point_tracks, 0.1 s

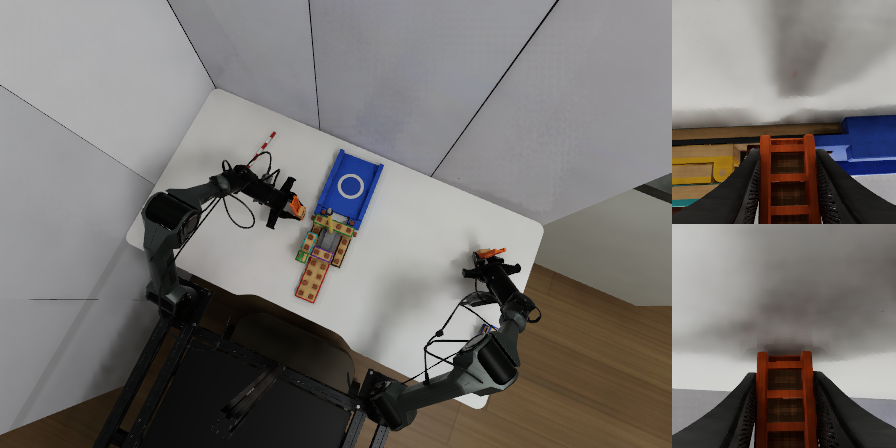R 442 99 1129, -7 -52 85, -100 8 -3, 31. L -116 -35 1138, 66 39 64, 38 -91 16, 31. Camera 1151, 0 -22 -97
0: (499.0, 282.0, 1.027)
1: (489.6, 255.7, 1.130)
2: (473.1, 257.2, 1.128)
10: (268.0, 195.3, 1.061)
11: (301.6, 205.1, 1.143)
12: (295.0, 220.1, 1.134)

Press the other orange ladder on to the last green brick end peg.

0: (498.9, 278.9, 0.985)
1: (482.7, 252.0, 1.087)
2: (476.0, 253.0, 1.086)
10: (268.0, 195.3, 1.061)
11: (299.6, 209.6, 1.140)
12: (297.0, 215.5, 1.137)
